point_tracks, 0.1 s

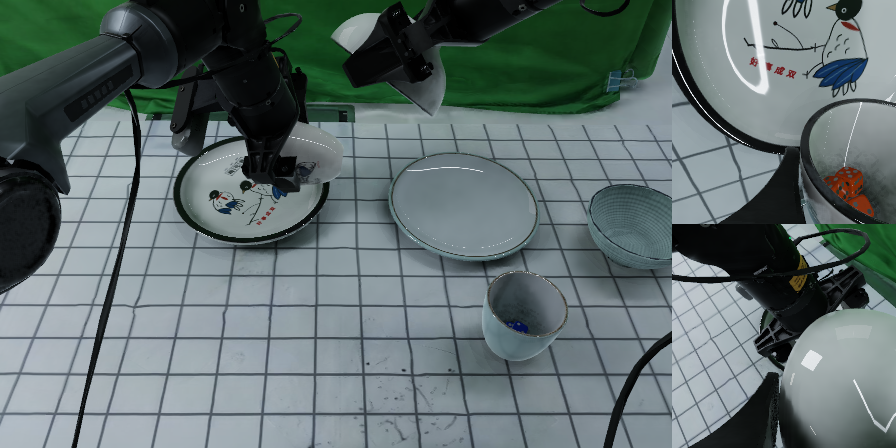R 48 -150 480, -66 20 73, 56 -52 65, 96. L -50 -81 640, 25 43 87, 10 -90 41, 75. Camera 505, 1 -67 -74
0: (518.5, -25.5, 0.392)
1: (355.6, 71.1, 0.442)
2: (423.4, 27.6, 0.517)
10: (252.2, 84.7, 0.535)
11: (297.2, 117.7, 0.660)
12: (286.3, 189.7, 0.620)

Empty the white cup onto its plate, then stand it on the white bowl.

0: (518.6, -25.2, 0.393)
1: (369.1, 62.5, 0.455)
2: (412.8, 34.5, 0.504)
10: (227.3, 94.1, 0.550)
11: (287.0, 134.2, 0.661)
12: (283.3, 175.6, 0.639)
